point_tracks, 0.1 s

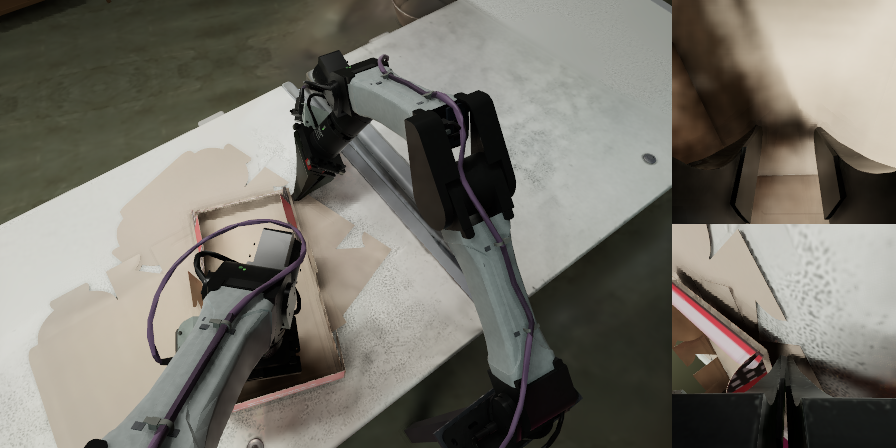R -68 -59 785, -63 53 57, 72 12 69, 0. L -80 189 651, -18 49 85, -18 -87 46, 43. Camera 685, 0 -46 -89
0: (340.4, 150.0, 0.717)
1: (293.9, 190.4, 0.778)
2: (302.5, 192.3, 0.792)
10: (289.4, 327.1, 0.548)
11: (279.9, 329.2, 0.665)
12: (285.3, 371.4, 0.636)

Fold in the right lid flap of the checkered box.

0: (329.8, 149.3, 0.713)
1: (283.8, 189.6, 0.775)
2: (292.6, 191.6, 0.788)
10: (288.5, 329.7, 0.552)
11: (279.1, 333.9, 0.668)
12: (284.6, 375.9, 0.637)
